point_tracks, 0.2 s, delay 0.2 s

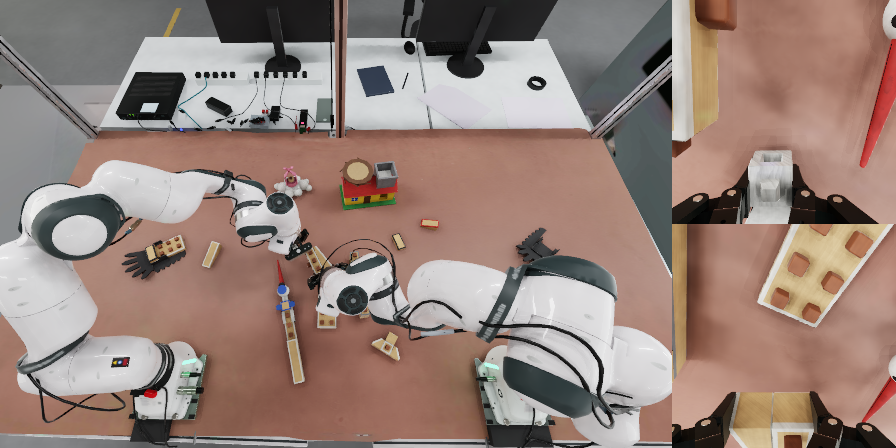R -41 162 994, -21 -2 98, -89 41 -19, 64. L -161 90 1093, -3 42 90, -87 44 -24, 32. Camera 1046, -1 -44 -90
0: (331.0, 278.6, 0.877)
1: (335.1, 266.1, 1.002)
2: (313.0, 276.9, 0.987)
10: (289.4, 235.6, 0.984)
11: (286.8, 251.2, 1.087)
12: (299.3, 244.8, 1.099)

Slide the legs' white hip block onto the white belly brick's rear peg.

0: (322.0, 284.0, 0.943)
1: (321.1, 274.3, 1.065)
2: (310.3, 280.2, 1.055)
10: (291.3, 236.6, 0.992)
11: (293.5, 250.1, 1.099)
12: (298.3, 247.6, 1.103)
